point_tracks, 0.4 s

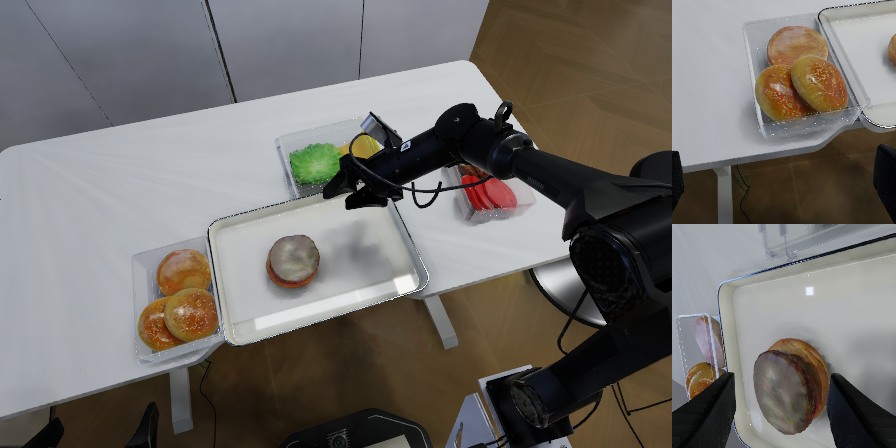R 8 -48 629, -74 33 58, 67 30 68, 50. L -267 230 422, -14 -38 91, 99 -12 10, 100. Camera 639, 0 -51 -86
0: (399.9, 165.8, 0.559)
1: (326.5, 188.4, 0.605)
2: (353.7, 202.7, 0.653)
10: (39.6, 550.8, 0.312)
11: (156.6, 416.6, 0.428)
12: (46.5, 434.7, 0.416)

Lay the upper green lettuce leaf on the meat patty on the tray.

0: (386.2, 127.9, 0.572)
1: (323.2, 155.6, 0.643)
2: (358.2, 168.1, 0.684)
